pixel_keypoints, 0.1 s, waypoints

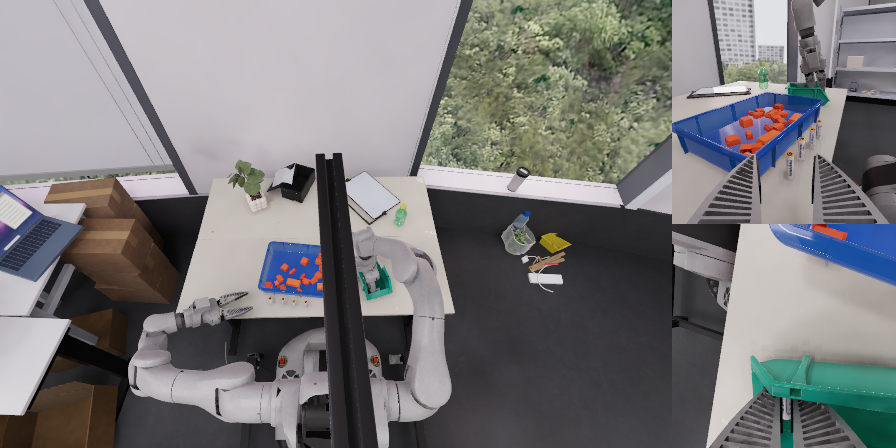R 159 292 1440, 18 71 68, -29 -62 73, 10. L -366 317 1332, 87 -17 47, 42 75 -51, 59. Camera 1378, 2 -57 -82

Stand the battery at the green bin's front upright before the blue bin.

R533567481538594486536590479 L382627500415629498408600502
